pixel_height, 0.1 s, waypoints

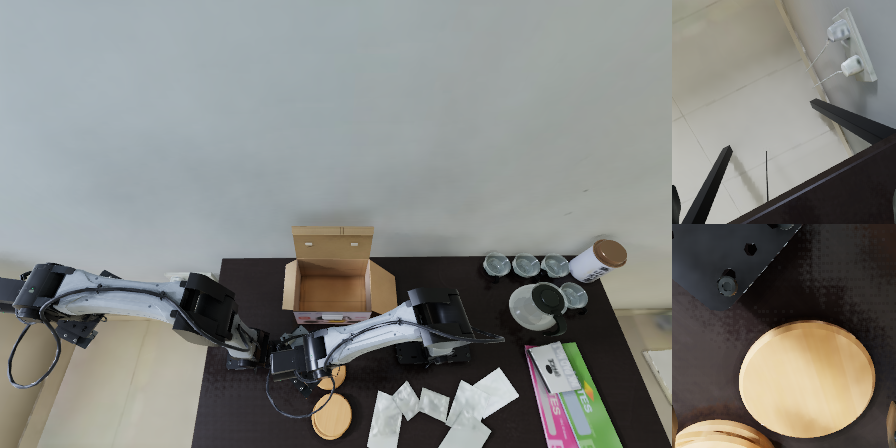R -40 933 120, -5 100 3, 70 1 72, 97. L -503 747 212, -21 96 20, 43 -10 90, 98. Camera 1001, 1 86 50, 100 -1 0

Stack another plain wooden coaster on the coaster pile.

R323366061496503493501 L108310255500500500501
